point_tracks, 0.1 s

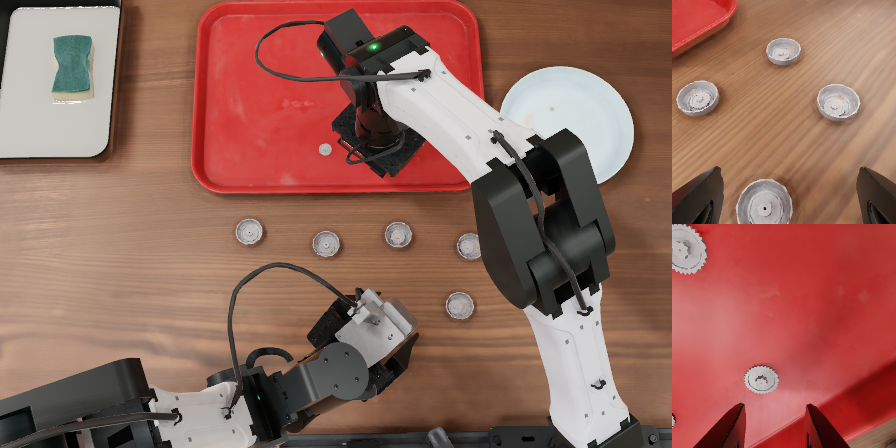R 52 -86 949, 0 31 95, 75 63 -20, 29. L 67 117 860, 64 -40 66, 67 72 -21, 65. Camera 913, 0 -30 -95
0: (380.1, 119.4, 0.835)
1: (360.6, 148.6, 0.954)
2: (388.5, 170.7, 0.944)
10: (327.6, 373.1, 0.781)
11: (415.5, 346.3, 0.851)
12: (367.8, 294.3, 0.869)

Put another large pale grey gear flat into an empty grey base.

0: (376.2, 117.6, 0.840)
1: (357.2, 146.1, 0.959)
2: (385.6, 168.1, 0.949)
10: (322.4, 377.8, 0.783)
11: (407.6, 337.8, 0.853)
12: (353.6, 292.3, 0.869)
